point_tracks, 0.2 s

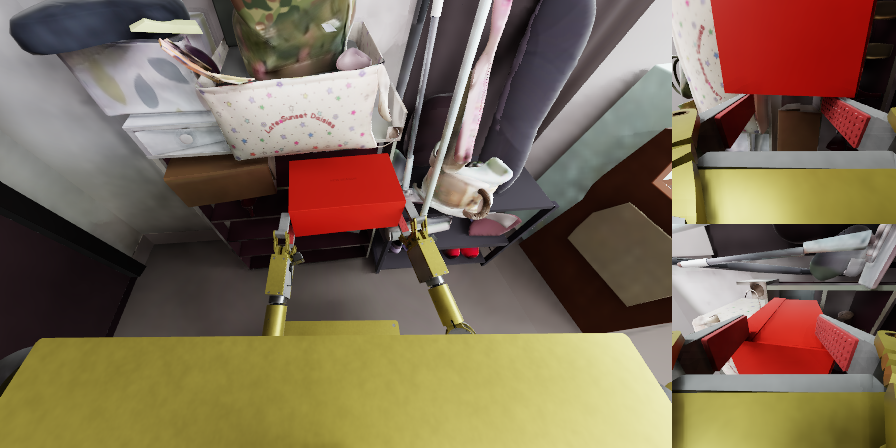R 191 -39 652, -27 -88 39, -3 41 91, 72. L -130 -7 634, 5 -92 40, 1 40 92, 73. Base. Camera 596, 0 -56 -83
0: (420.3, 249.2, 0.606)
1: (408.0, 202.4, 0.610)
2: (398.5, 217.4, 0.695)
10: (282.9, 264.2, 0.586)
11: (292.0, 228.0, 0.676)
12: (285.5, 214.2, 0.591)
base: (0.000, 0.000, 0.000)

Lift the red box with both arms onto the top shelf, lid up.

0: (419.7, 248.9, 0.607)
1: (407.3, 202.2, 0.611)
2: (397.6, 217.1, 0.695)
10: (283.7, 263.6, 0.588)
11: (292.8, 227.5, 0.678)
12: (286.3, 213.8, 0.593)
